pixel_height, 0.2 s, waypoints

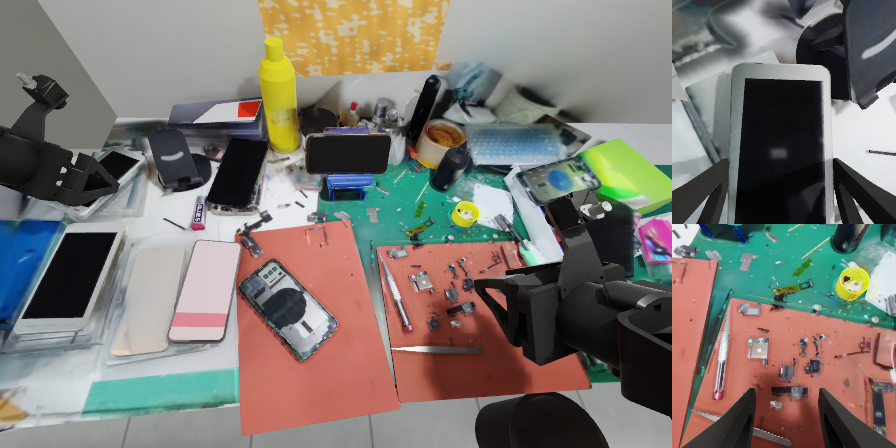R 210 305 114, -18 79 58, 96 1 29, 41. L -341 357 280, 17 87 46, 94 -1 -34, 68. Camera 422, 6 85 52, 100 -7 0

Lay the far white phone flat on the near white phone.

R499283117500500500501 L068178098506493500489
